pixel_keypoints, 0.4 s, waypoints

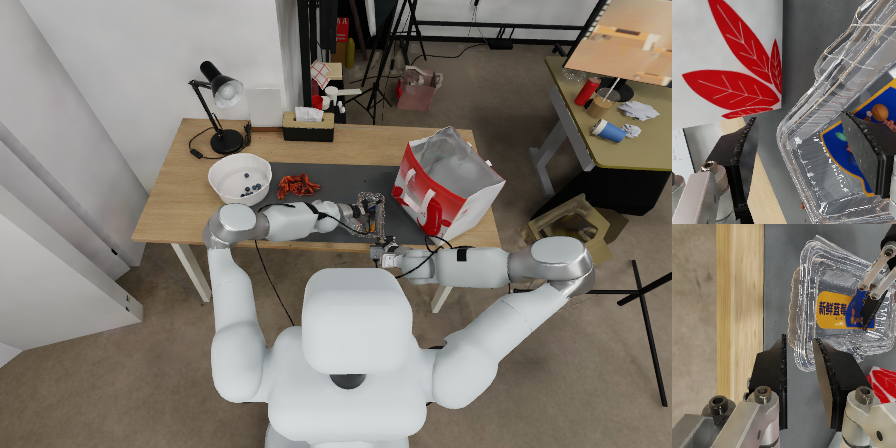R 151 62 1280, -25 -22 94, 0 -97 -23, 19. L 160 -69 1367, 65 -18 74, -39 76 52, 50. Camera 1151, 2 -56 -83

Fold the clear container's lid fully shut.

R554540500541535501542515499 L523482503537485503545464503
